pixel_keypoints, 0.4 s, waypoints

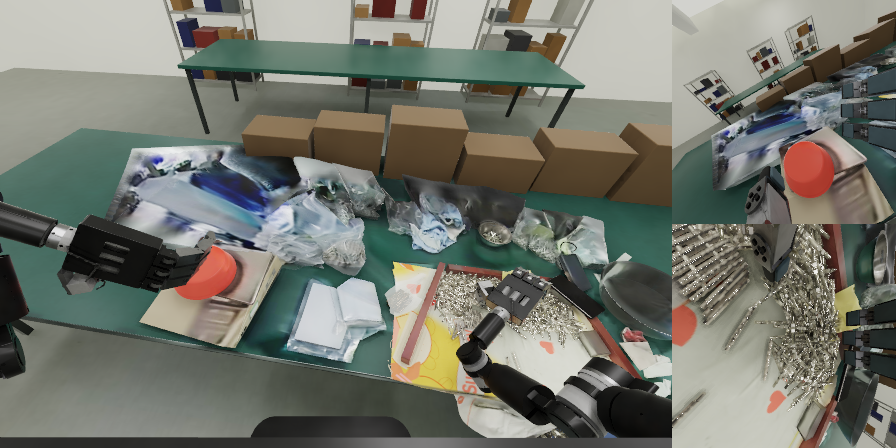R 541 253 961, 14 66 74, -99 13 8, 114, tips -113 -42 144, -163 -175 128, -137 -196 130, -110 -215 123. L -417 51 656, -30 -39 87, 95 -19 24, 114, tips -112 41 144, -161 174 130, -136 197 129, -109 215 122. Base. Camera 884, 1 -72 -70

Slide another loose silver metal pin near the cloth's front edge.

R673589498683613498642619498t500500500i500500500m500500500r501501500 L300577500348525500283543500t500500500i501499500m500500500r500500500 B500500500
